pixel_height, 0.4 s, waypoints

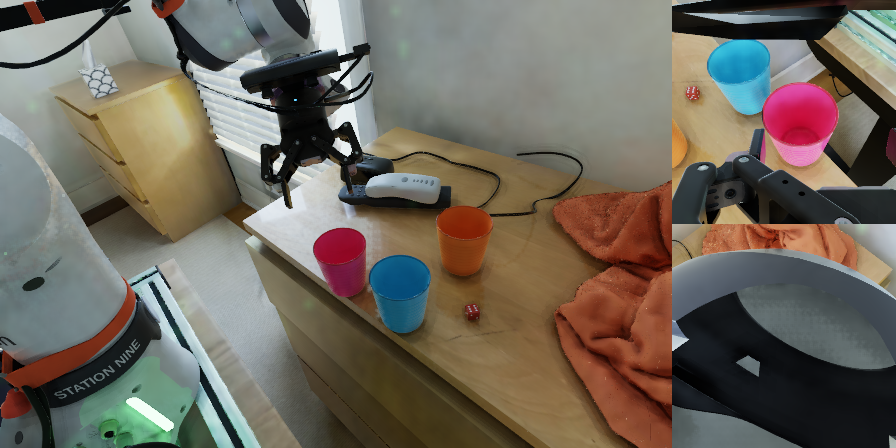R -73 307 444, 11 61 -79, -99 8 -8, 89. Camera 438, -10 62 78, 99 16 0

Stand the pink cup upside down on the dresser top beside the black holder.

R335238080478476506500
